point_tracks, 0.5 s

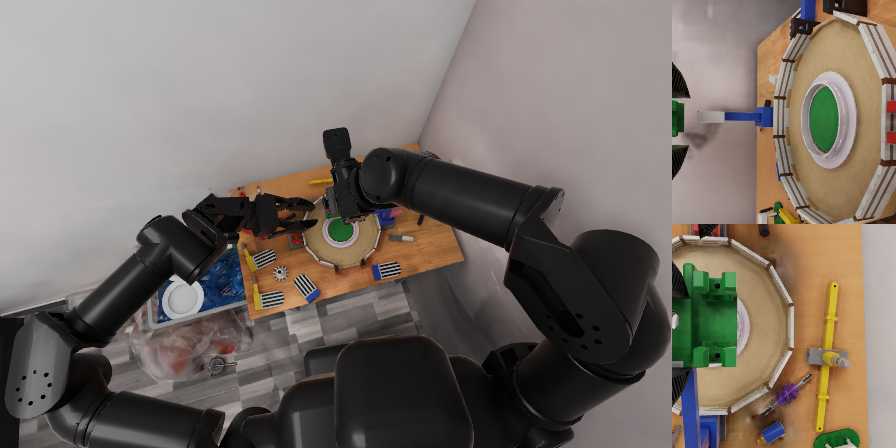R 19 -42 747, -4 7 100, 98 -21 6, 44. L -60 -21 765, 85 -2 53, -22 -93 31, 30. Camera 908, -1 -31 -95
0: (348.0, 198.7, 0.628)
1: (330.8, 209.2, 0.746)
2: (357.0, 203.6, 0.749)
10: (263.2, 215.9, 0.702)
11: (309.2, 205.9, 0.773)
12: (313.2, 225.0, 0.757)

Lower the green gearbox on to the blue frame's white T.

0: (349.0, 200.2, 0.635)
1: (340.9, 208.5, 0.754)
2: (349.0, 206.7, 0.755)
10: (263.3, 215.9, 0.702)
11: (309.2, 205.8, 0.773)
12: (313.3, 225.1, 0.757)
